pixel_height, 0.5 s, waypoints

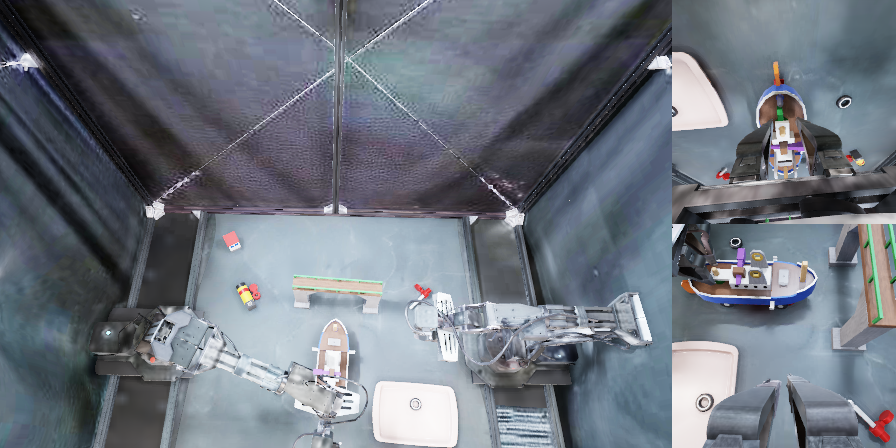R 213 1046 219, -57 82 1, 3 1 100, 4. L -2 1177 88, 0 100 9, -100 -1 8, 35. Camera 1251, 1 90 44, 100 -1 0

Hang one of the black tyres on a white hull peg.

R417334205500500500501 L329396119500500499501
